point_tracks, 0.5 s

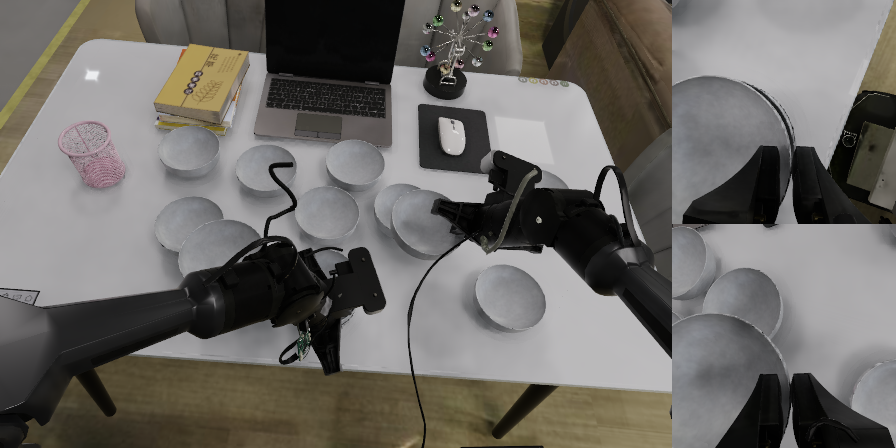R 195 9 668, -18 8 98, 93 35 14, 6. L -7 132 631, 21 34 92, 24 89 -38, 7. Camera 691, 7 -55 -83
0: (510.2, 223.5, 0.550)
1: (457.4, 226.9, 0.666)
2: (472.4, 232.8, 0.669)
10: (308.4, 302.0, 0.520)
11: (333.4, 326.1, 0.625)
12: (328.8, 307.3, 0.636)

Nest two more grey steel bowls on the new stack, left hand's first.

0: (510.1, 223.5, 0.550)
1: (459.1, 227.6, 0.666)
2: (470.8, 232.2, 0.669)
10: (307.1, 301.3, 0.517)
11: (332.5, 321.9, 0.624)
12: (329.3, 308.1, 0.631)
